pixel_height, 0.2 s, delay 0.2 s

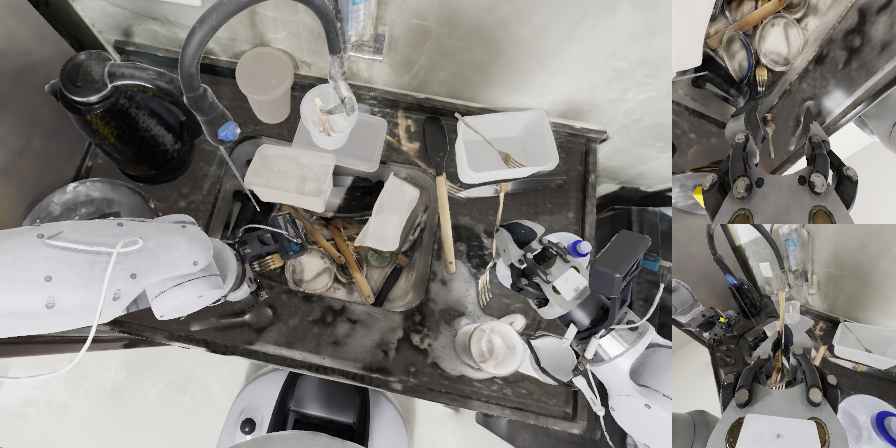R 213 487 124, -63 6 78, 76 24 60, 5. L -136 681 90, 17 98 8, 45 0 -89, 53. Camera 859, 0 96 26, 100 0 0

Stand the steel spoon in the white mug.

R524266376505500505495 L230283168495502511499
